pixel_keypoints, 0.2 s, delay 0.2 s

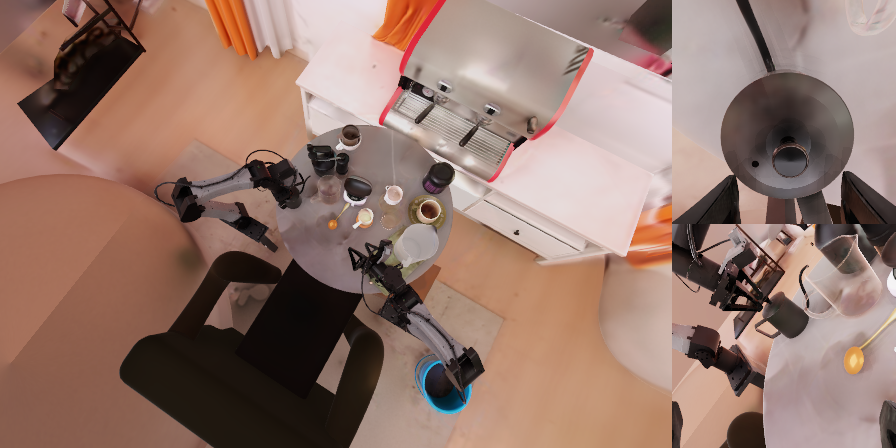R 86 88 1064, -61 -67 43, 66 -12 74, 96. L -206 -130 1213, 20 16 97, 50 83 -24, 50. Camera 1263, 0 -25 -97

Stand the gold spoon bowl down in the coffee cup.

R535557510509520540528522519 L434432444451455449444434449
